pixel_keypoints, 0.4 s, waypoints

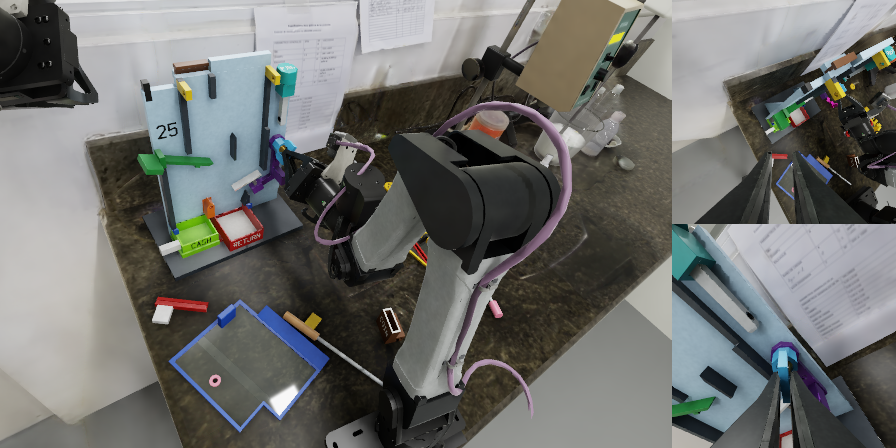R -78 -115 657, -58 -68 44, 50 13 86, 8. L -267 -133 392, 4 7 100, 99 -13 -3, 17. Camera 597, 20 -64 -74

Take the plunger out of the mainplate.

R495469499448395490462406509 L132205500258304500228311500
